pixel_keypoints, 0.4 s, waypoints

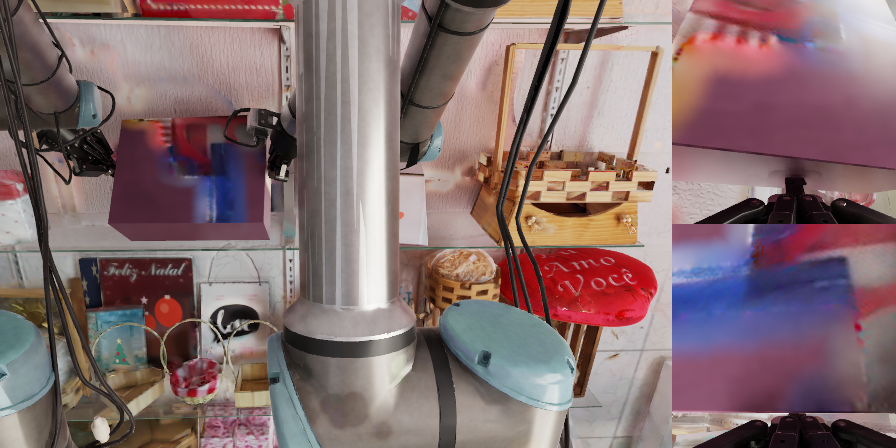R -139 -108 995, -42 42 80, -4 -89 45, 0. L -450 -103 980, 52 53 67, 8 74 -66, 1. Camera 421, 1 -93 -38

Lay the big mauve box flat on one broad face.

R455380515435447496435433504 L239378519285446502288440500
